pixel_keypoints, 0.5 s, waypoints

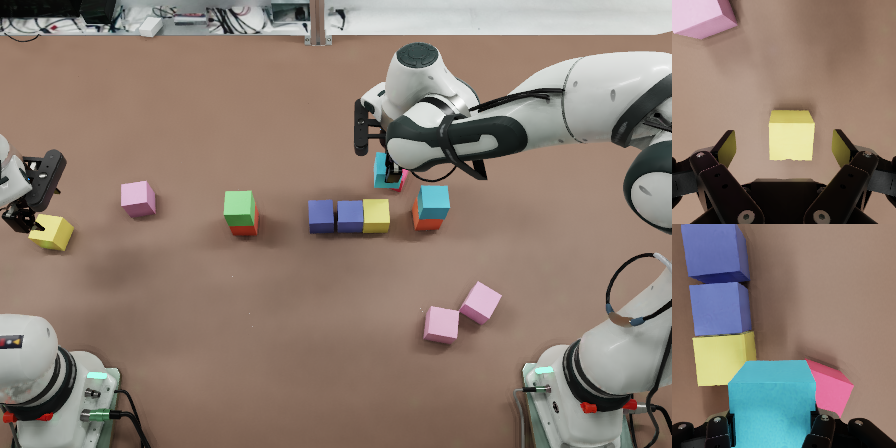R 122 -125 1128, -4 45 89, 2 -89 45, 54. L -627 -28 1071, -1 43 90, -14 89 -43, 88. Camera 1094, 1 -43 -90

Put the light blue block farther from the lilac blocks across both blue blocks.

R506418478504470489504451473 L174460537194533534215465534
